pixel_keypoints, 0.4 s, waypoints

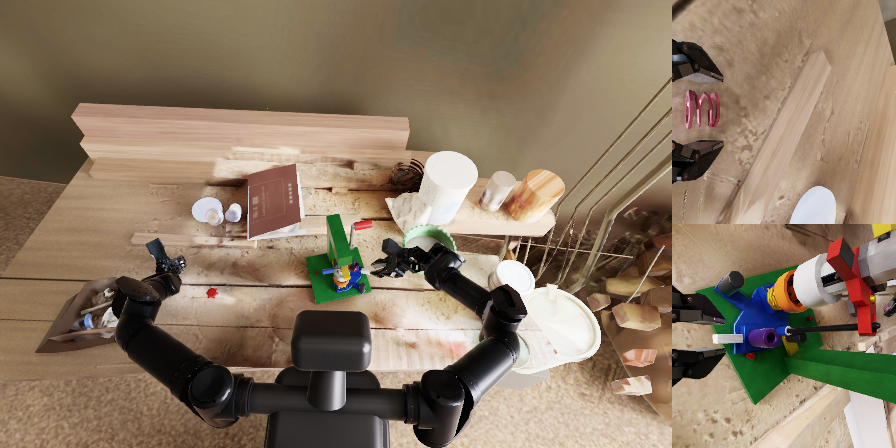R 147 171 1340, -70 27 66, 21 -80 55, 26. L -643 154 1398, -38 -11 92, 85 -43 30, 62. Camera 1276, 2 -56 -83

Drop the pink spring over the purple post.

R566558497539575498541559498 L335569500342556496331563505
